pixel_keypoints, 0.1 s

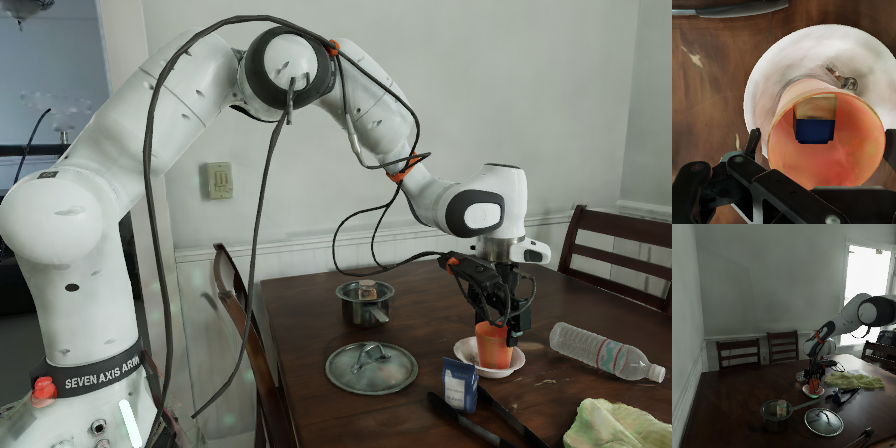R 323 228 809, 4 97 22, -34 -19 92, 88. Camera 482, -4 -98 -21

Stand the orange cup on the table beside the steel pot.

R661584500670679524646656478
